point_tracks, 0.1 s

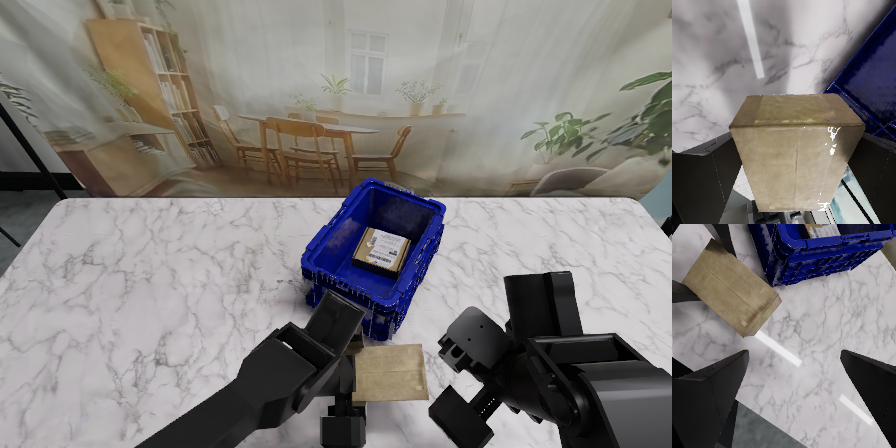R 188 192 497, -5 26 96, 74 -64 22, 86. L 41 245 605, 45 36 82, -1 -91 41, 70. Camera 707, 0 -69 -73
0: (526.1, 381.4, 0.382)
1: (450.3, 397.7, 0.486)
2: (502.5, 340.3, 0.509)
10: (326.2, 373.3, 0.507)
11: (360.0, 346.6, 0.623)
12: (362.3, 406.5, 0.587)

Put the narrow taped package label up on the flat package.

0: (517.0, 373.2, 0.384)
1: (442.7, 394.0, 0.486)
2: (493.0, 335.0, 0.512)
10: (318.0, 376.0, 0.503)
11: (357.5, 345.6, 0.614)
12: (358.4, 398.0, 0.589)
